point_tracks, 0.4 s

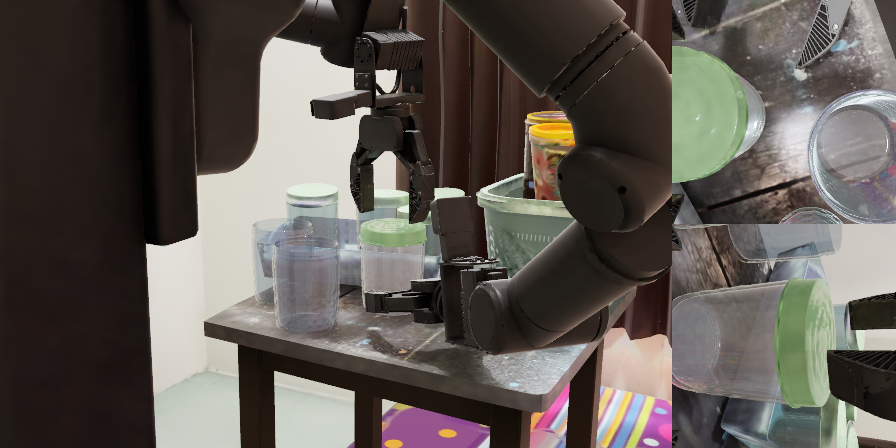R 103 98 1192, -30 4 95, 95 -7 30, 108. L 78 -1 1221, 2 97 22, -65 -16 74, 98. Camera 405, 0 -97 -23
0: (445.5, 298.0, 1.078)
1: (366.4, 298.6, 1.173)
2: (451.2, 290.1, 1.211)
10: (390.4, 140.0, 1.195)
11: (362.9, 217.3, 1.265)
12: (420.7, 230.4, 1.178)

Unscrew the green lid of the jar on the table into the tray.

0: (445.6, 298.3, 1.078)
1: (366.3, 298.7, 1.173)
2: (451.2, 290.2, 1.211)
10: (392.7, 146.9, 1.196)
11: (368.9, 222.3, 1.272)
12: (416.0, 238.8, 1.173)
